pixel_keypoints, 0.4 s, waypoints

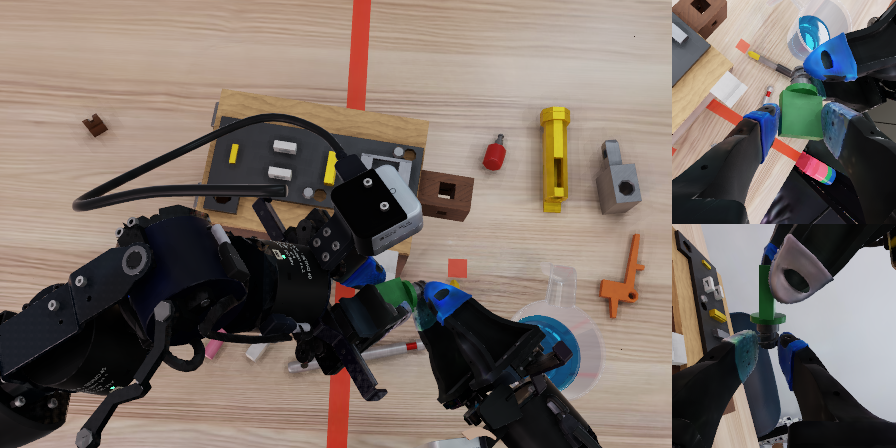R 68 53 606, -64 -76 9, 33 -38 -86, 14. L 38 54 588, 63 13 76, 47 72 -51, 28. Camera 819, 0 -24 -97

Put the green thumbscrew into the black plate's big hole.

R694787501583608491595597510 L440593500573657494532562505
